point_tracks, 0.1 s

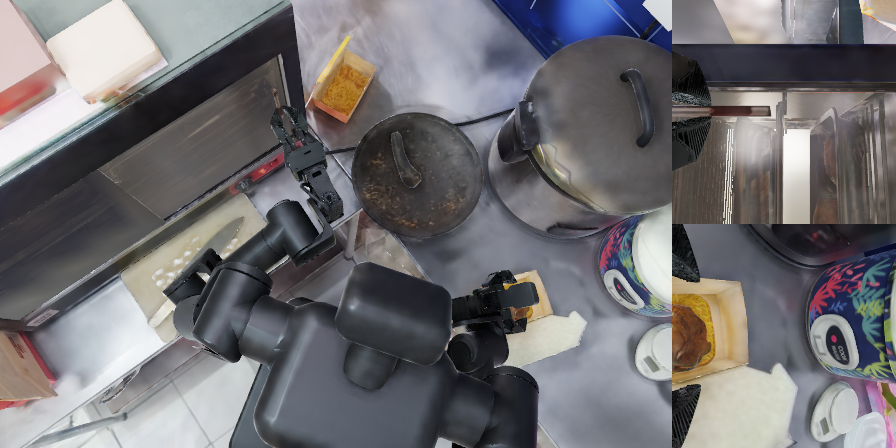R 444 183 1271, 71 4 71, 18 95 -24, 83. L -121 -252 1172, -43 -85 29, -90 43 -10, 11. Camera 1428, 0 -24 -97
0: (496.5, 303.4, 1.187)
1: (515.4, 279.3, 1.284)
2: (526.9, 321.8, 1.259)
10: (303.8, 154.2, 1.136)
11: (274.8, 113.0, 1.170)
12: (287.4, 107.4, 1.173)

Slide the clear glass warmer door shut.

0: (496.4, 303.4, 1.187)
1: (515.4, 279.3, 1.284)
2: (526.9, 321.8, 1.259)
10: (307.8, 151.2, 1.137)
11: (280.7, 109.2, 1.171)
12: (288.9, 105.5, 1.173)
